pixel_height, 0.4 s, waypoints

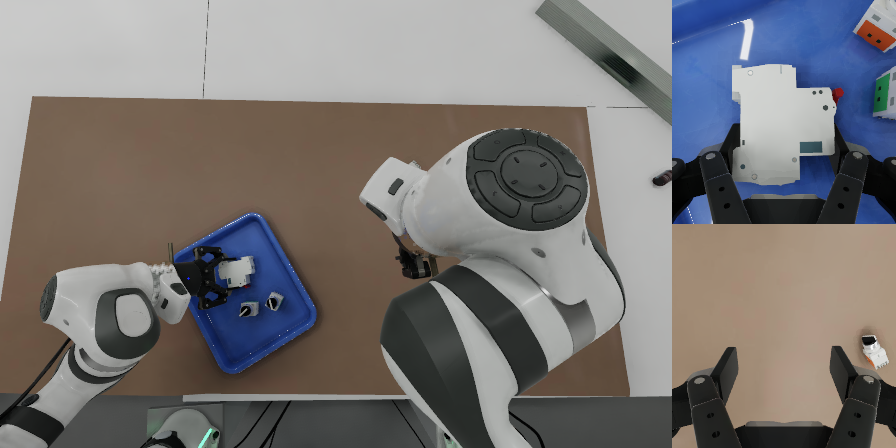R 123 503 55, 0 100 0, -14 0 99, 71. L -243 734 -14, 52 85 9, 16 0 -99, 69. Camera 751, 2 99 15, 100 -2 0

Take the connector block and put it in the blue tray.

R398237248500500500499 L234274018500501500519
